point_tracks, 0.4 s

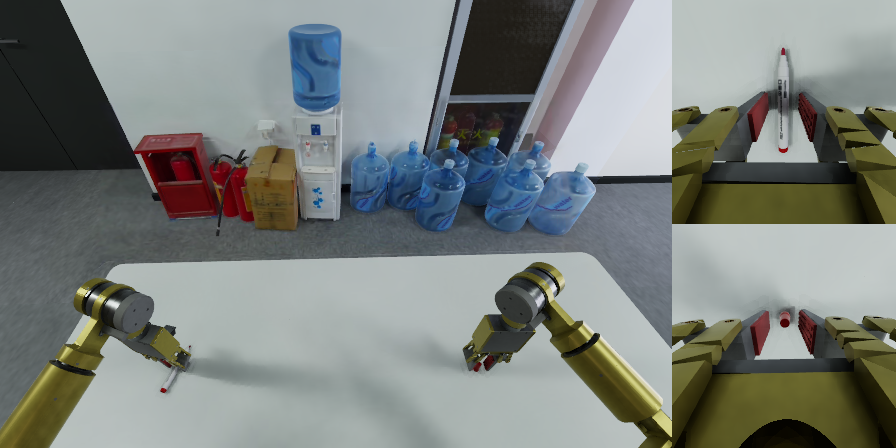R 356 349 797, -1 73 69, 100 1 1, 34. L -401 352 806, 2 66 75, 97 16 -16, 35. Base. Camera 827, 0 -73 -68
0: (496.3, 341.3, 0.715)
1: (468.3, 364.1, 0.797)
2: (489.8, 364.1, 0.798)
10: (155.6, 345.8, 0.716)
11: (186.5, 366.0, 0.802)
12: (167.2, 360.9, 0.811)
base: (0.000, 0.000, 0.000)

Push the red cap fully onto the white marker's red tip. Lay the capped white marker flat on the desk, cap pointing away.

0: (496.7, 341.8, 0.717)
1: (474.8, 364.9, 0.798)
2: (485.1, 364.9, 0.798)
10: (155.7, 345.9, 0.716)
11: (181.1, 364.6, 0.805)
12: (172.5, 362.3, 0.808)
